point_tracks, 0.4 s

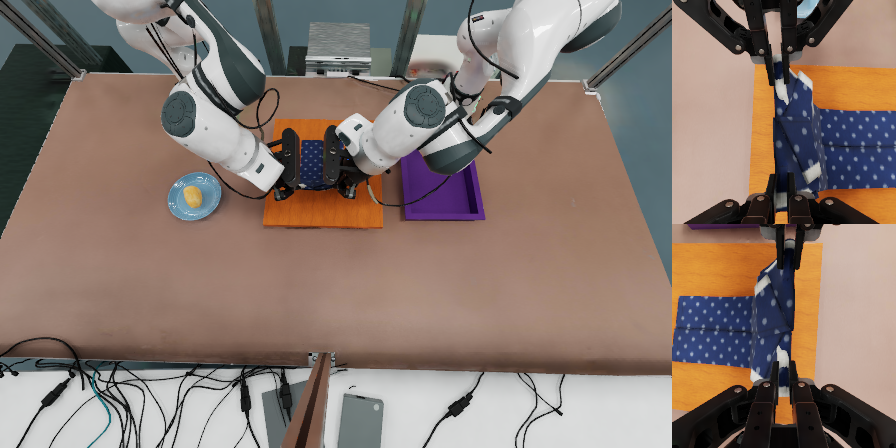R -111 -107 716, 37 17 91, 5 98 -20, 12. L 4 -110 710, -39 19 90, 1 -98 21, 12. Camera 932, 0 -32 -95
0: (269.2, 169.0, 0.606)
1: (295.4, 179.4, 0.719)
2: (295.6, 190.4, 0.712)
10: (358.1, 166.7, 0.602)
11: (337.5, 178.2, 0.713)
12: (337.4, 189.2, 0.707)

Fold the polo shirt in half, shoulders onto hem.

0: (270.0, 154.9, 0.617)
1: (296.4, 168.0, 0.728)
2: (296.4, 174.9, 0.725)
10: (359.6, 154.6, 0.617)
11: (338.9, 168.3, 0.727)
12: (339.1, 175.2, 0.724)
